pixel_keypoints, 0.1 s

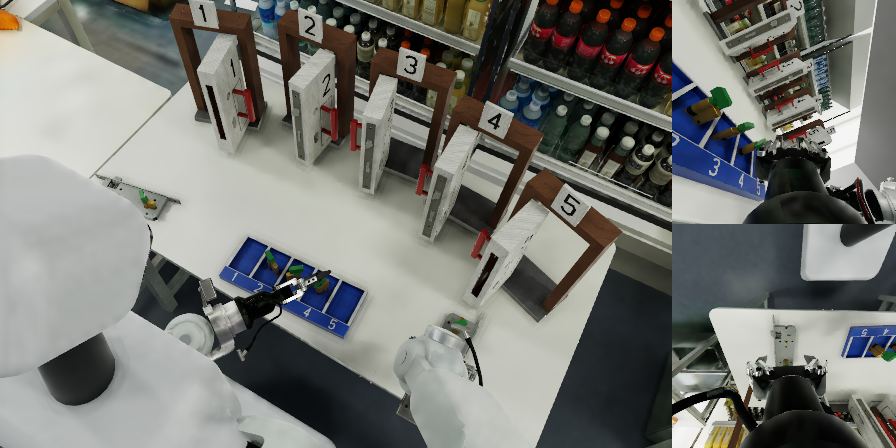R 206 260 1095, 25 17 95, -86 -41 30, 89. L -23 103 1166, 88 -40 24, 20 -15 -97, 33. Camera 1179, 0 -51 -86

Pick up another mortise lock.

R602706499635722498581680500 L436613500491574502488577497
